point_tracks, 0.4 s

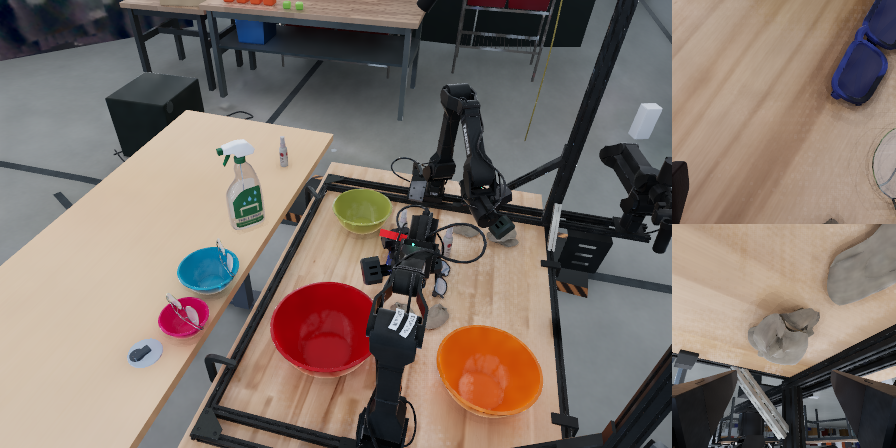R 480 0 1426, 60 46 65, -31 -62 72, 79. L 139 104 1167, -18 10 98, 97 -15 19, 79. Camera 981, 0 -77 -64
0: (480.5, 204.2, 1.348)
1: (506.0, 234.3, 1.390)
2: (487.8, 213.9, 1.462)
10: (408.6, 265.8, 1.049)
11: (411.8, 263.4, 1.176)
12: (373.3, 270.0, 1.157)

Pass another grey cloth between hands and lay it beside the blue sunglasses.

0: (481.0, 210.6, 1.366)
1: (506.3, 240.4, 1.408)
2: (488.2, 219.7, 1.480)
10: (408.7, 265.9, 1.049)
11: (411.8, 263.4, 1.176)
12: (373.2, 270.0, 1.157)
